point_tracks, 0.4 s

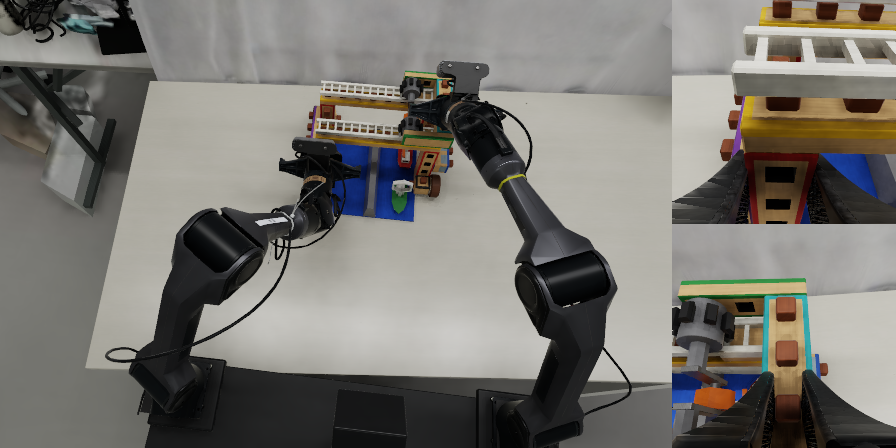R 214 -227 894, 3 -38 92, 100 7 0, 15. L -27 -161 984, 7 -68 73, 100 9 0, 31. Camera 950, 2 -39 -92
0: (461.2, 116.5, 0.783)
1: (438.3, 105.5, 0.894)
2: (456.4, 106.8, 0.894)
10: (317.8, 183.0, 0.896)
11: (335.3, 149.2, 0.983)
12: (311.2, 147.0, 0.984)

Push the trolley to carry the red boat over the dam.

0: (462.6, 116.8, 0.783)
1: (440.1, 106.4, 0.894)
2: (458.2, 107.6, 0.894)
10: (317.8, 183.0, 0.896)
11: (327.9, 148.6, 0.984)
12: (318.5, 147.7, 0.984)
